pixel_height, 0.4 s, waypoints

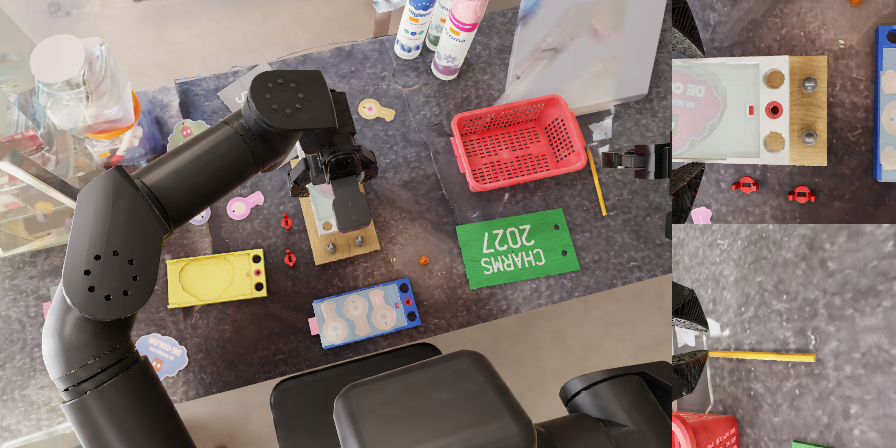R 521 879 364, -4 91 40, -100 0 -10, 19. L -6 854 292, -1 100 0, -97 -1 -25, 88. Camera 931, 0 97 26, 100 0 0

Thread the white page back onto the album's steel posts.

R614158052500500500499 L337206064501500499483
